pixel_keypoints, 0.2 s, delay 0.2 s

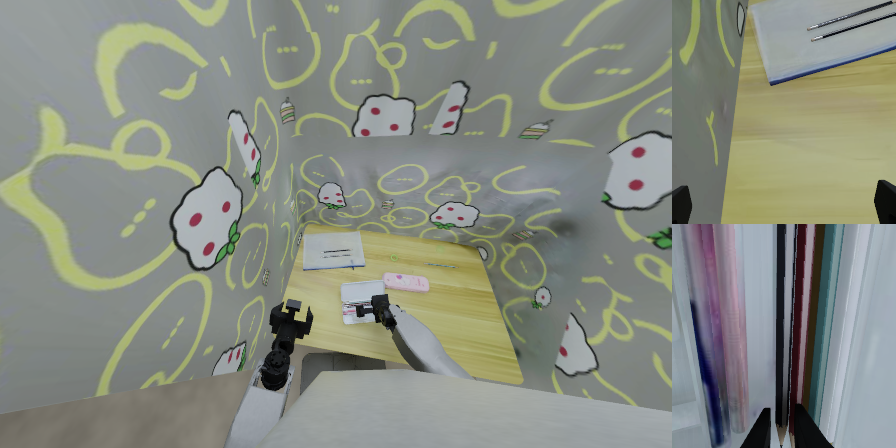R 182 361 842, -4 25 97, -10 -97 24, 11. L -144 296 668, 3 -31 95, 97 23 4, 89. Base. Camera 910, 1 -58 -82

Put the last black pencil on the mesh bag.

R548628501541623502540617499 L450668500474628500446619500
